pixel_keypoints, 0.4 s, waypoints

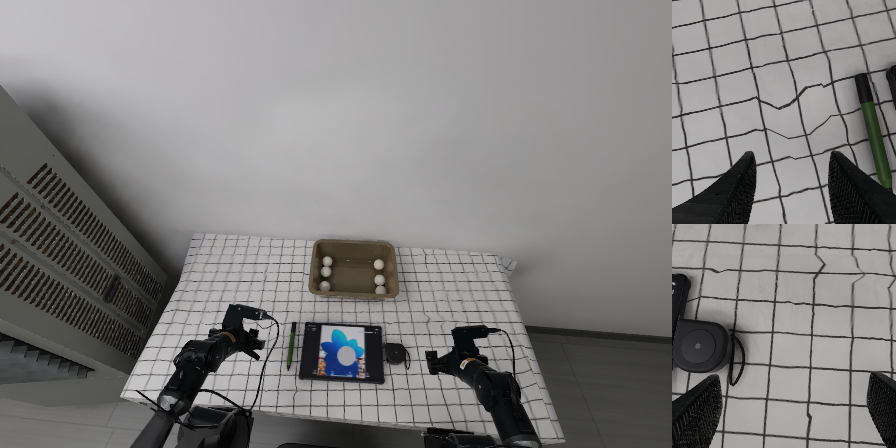R 291 348 750, -6 17 98, 100 -6 8, 81. L -244 303 778, 10 18 98, 98 17 -13, 39. Camera 936, 1 -65 -76

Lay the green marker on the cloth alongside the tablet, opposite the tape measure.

R631717500588697500627690501 L389681492422670492400661494
